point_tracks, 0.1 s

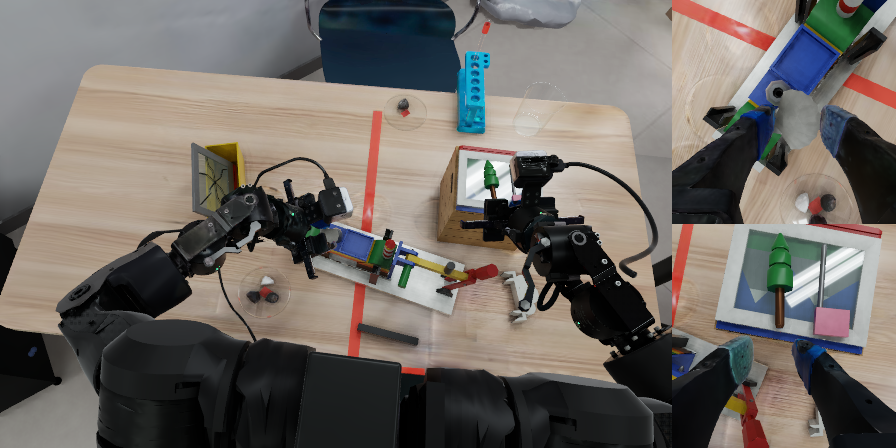R 253 -27 734, -3 -29 96, 100 -5 2, 27. L -14 20 803, 52 17 84, 27 90 -35, 31. Camera 863, 0 -39 -92
0: (534.5, 229.9, 0.619)
1: (486.0, 207.3, 0.734)
2: (516.2, 205.8, 0.734)
10: (284.0, 223.5, 0.703)
11: (331.6, 249.9, 0.794)
12: (323.5, 222.3, 0.812)

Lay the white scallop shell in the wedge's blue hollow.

0: (536.7, 228.6, 0.617)
1: (488.2, 205.3, 0.731)
2: (518.2, 204.1, 0.732)
10: (306.2, 218.6, 0.712)
11: (348.2, 240.2, 0.807)
12: (345.9, 229.4, 0.814)
